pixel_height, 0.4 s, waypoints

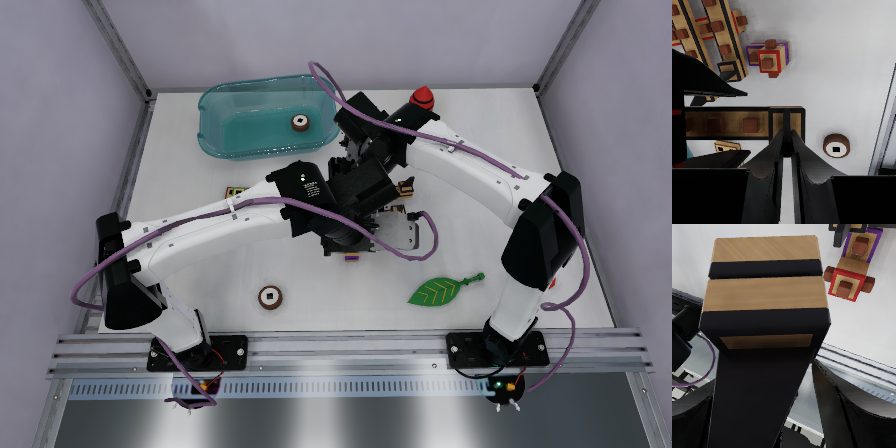R 5 689 385, -43 90 -1, 90 43 7, 51. L 11 670 327, 33 92 22, -5 25 -97, 6. Camera 872, -1 88 48, 100 1 0

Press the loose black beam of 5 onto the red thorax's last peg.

R342219183500500499467 L346240204500500500494
